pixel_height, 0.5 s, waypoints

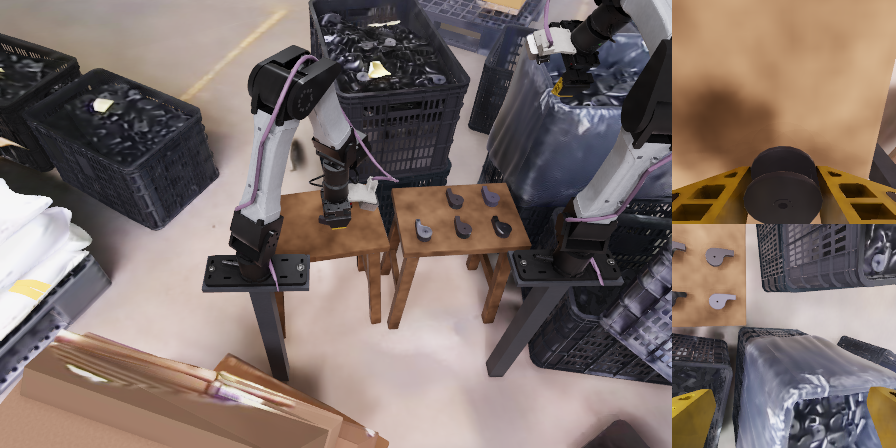R 447 552 860, -24 90 36, -14 -40 91, 88. L -1 883 738, 1 100 0, 14 0 -99, 35. Camera 1332, 0 78 63, 100 0 0

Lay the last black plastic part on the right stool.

R552070780500500500501 L335212475499500501493
